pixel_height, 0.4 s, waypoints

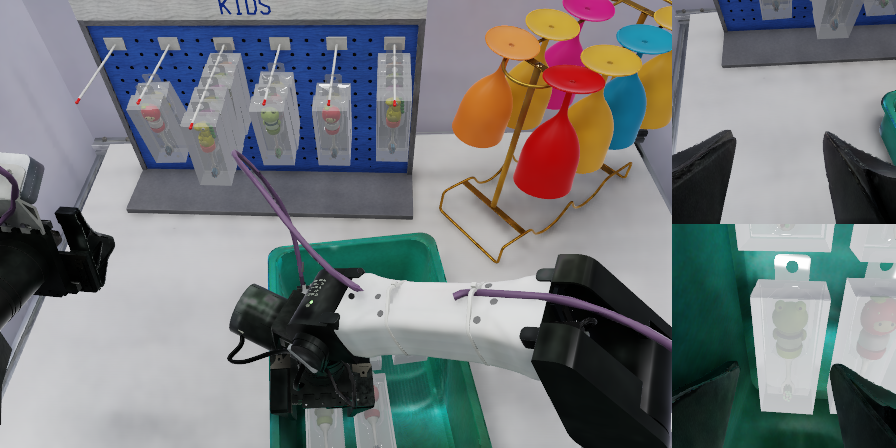R -49 693 277, -8 97 22, 100 6 7, 66. L -322 476 396, 13 25 96, 99 -1 -13, 66. Camera 751, -3 76 65, 100 4 0

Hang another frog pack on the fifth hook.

R321405060500500500501 L078238275500500500499
